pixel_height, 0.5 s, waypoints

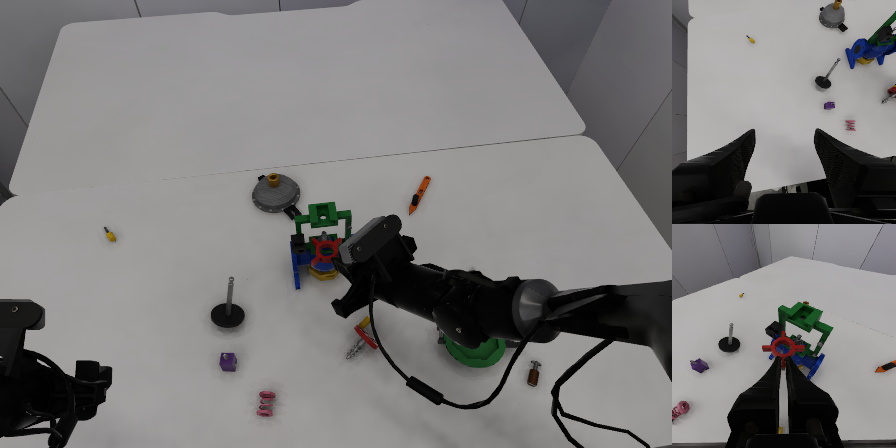R 9 567 362, -62 51 60, 70 1 72, 4. L -295 514 177, 0 87 50, 100 0 -1, 72. Camera 688, 0 80 60, 100 0 0

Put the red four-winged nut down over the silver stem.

R341248120500500500496 L068378173500500500501
